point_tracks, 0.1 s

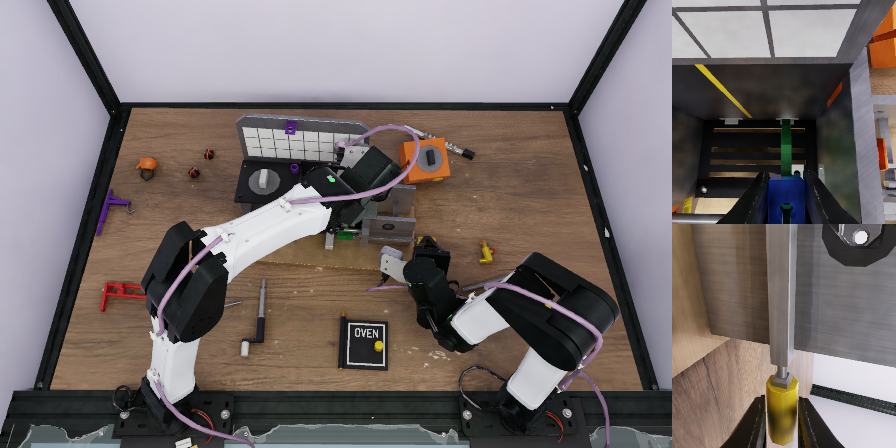R 184 41 1043, 8 -64 77, 3 -77 -64, 14. L 24 -56 985, 4 -15 99, 100 6 -3, 17. Camera 979, 1 -51 -86
0: (430.3, 287.2, 0.951)
1: (425.7, 250.2, 1.054)
2: (428.1, 237.6, 1.032)
10: (347.8, 201.9, 0.867)
11: (358.2, 195.5, 0.985)
12: (339.1, 194.3, 0.986)

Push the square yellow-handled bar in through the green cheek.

0: (425.2, 286.9, 0.949)
1: (420.2, 249.3, 1.051)
2: (422.3, 237.9, 1.032)
10: (351.2, 203.3, 0.867)
11: (358.4, 197.1, 0.985)
12: (348.0, 196.4, 0.986)
